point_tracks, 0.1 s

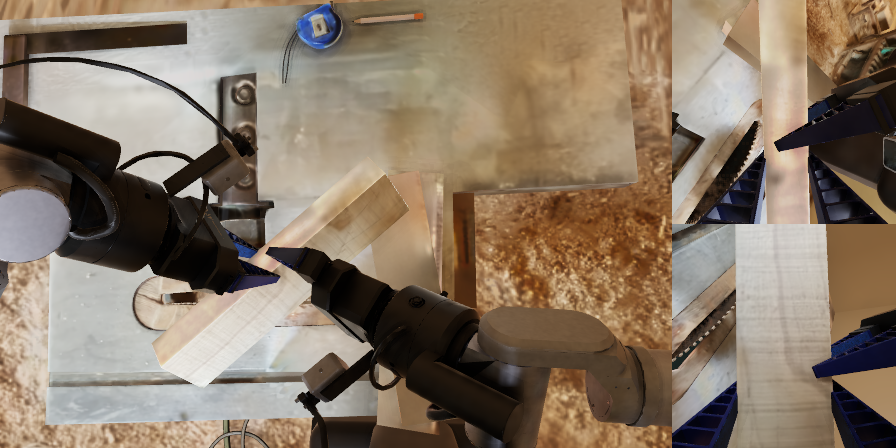R -53 54 719, -76 -23 61, -44 -50 -74, 77. L -79 46 695, 69 23 69, 48 57 -67, 39. Camera 873, -11 -10 -99
0: (372.3, 301.6, 0.646)
1: (310.1, 287.9, 0.755)
2: (268.5, 250.7, 0.683)
10: (172.9, 242.7, 0.612)
11: (276.3, 281.6, 0.675)
12: (255.1, 249.3, 0.714)

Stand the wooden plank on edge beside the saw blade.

0: (372.6, 301.5, 0.646)
1: (307.6, 285.6, 0.750)
2: (271.8, 253.5, 0.688)
10: (174.3, 242.8, 0.613)
11: (274.1, 276.6, 0.682)
12: (259.1, 253.8, 0.709)
